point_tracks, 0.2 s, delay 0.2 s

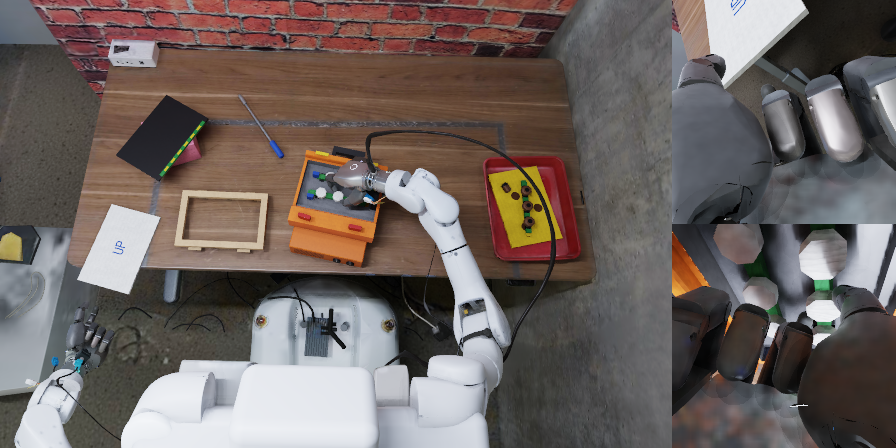R 9 -78 1306, -28 40 87, 48 84 -24, 26, tips -19 -138 247, -17 -173 247, -3 -137 150, 18 -140 143, 34 -152 127. L -643 219 1254, 13 -91 39, 2 40 92, 40, tips -48 142 239, -47 190 239, -19 146 142, 0 150 132, 19 159 122. Camera 1306, 1 -32 -95
0: (352.8, 173.9, 1.201)
1: (335.4, 188.6, 1.312)
2: (343.5, 202.6, 1.301)
3: (-0.019, -0.138, 0.247)
4: (-0.017, -0.173, 0.247)
5: (-0.003, -0.137, 0.150)
6: (0.018, -0.140, 0.143)
7: (0.034, -0.152, 0.127)
10: (76.0, 353.8, 1.207)
11: (97.2, 310.1, 1.282)
12: (86.0, 304.6, 1.227)
13: (-0.048, 0.142, 0.239)
14: (-0.047, 0.190, 0.239)
15: (-0.019, 0.146, 0.142)
16: (0.000, 0.150, 0.132)
17: (0.019, 0.159, 0.122)

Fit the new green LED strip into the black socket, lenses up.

0: (353.2, 174.6, 1.205)
1: (337.4, 191.3, 1.314)
2: (343.0, 201.0, 1.306)
10: (76.1, 353.7, 1.207)
11: (97.1, 310.0, 1.281)
12: (86.1, 304.6, 1.227)
14: (-0.048, 0.191, 0.239)
